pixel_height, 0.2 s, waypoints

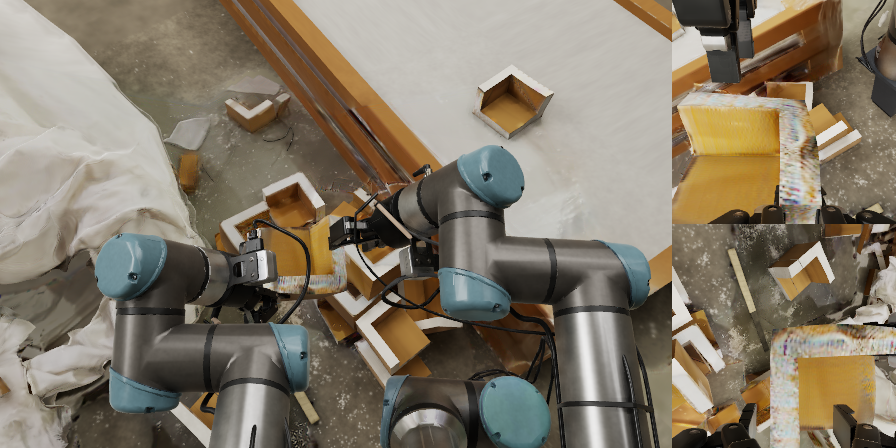R 21 722 396, -52 83 17, -85 -49 -21, 60. L -92 758 333, 45 85 28, 12 26 -96, 21. Camera 1257, 0 86 51, 100 0 0

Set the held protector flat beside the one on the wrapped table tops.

R344246519501499503499 L280288499500500500479
